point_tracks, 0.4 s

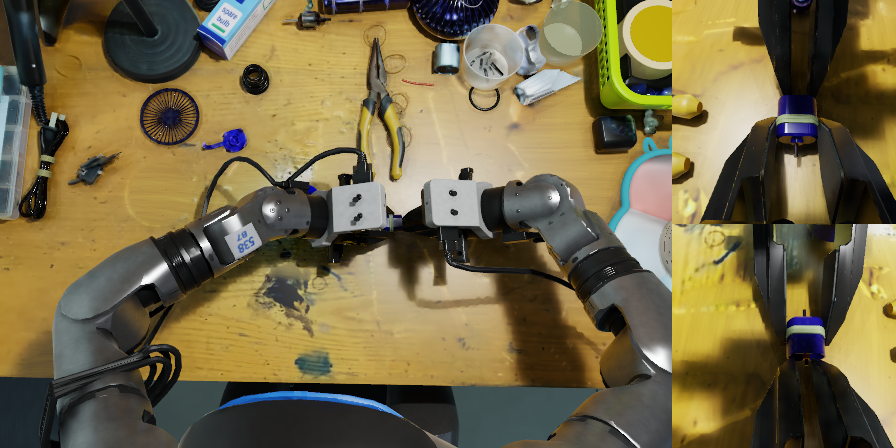R 92 -1 703, -77 13 63, -4 -99 16, 9. L 63 -1 708, 81 6 58, 4 99 -16, 22. Camera 714, 0 -15 -99
0: (504.4, 208.4, 0.628)
1: (412.0, 234.9, 0.701)
2: (410.6, 211.5, 0.706)
10: (304.5, 216.5, 0.639)
11: (387.5, 240.3, 0.705)
12: (385.9, 207.0, 0.711)

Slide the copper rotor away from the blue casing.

0: (503.9, 207.6, 0.628)
1: (411.3, 230.6, 0.702)
2: (410.3, 214.5, 0.705)
10: (304.4, 216.3, 0.639)
11: (387.2, 237.1, 0.705)
12: (385.9, 209.9, 0.711)
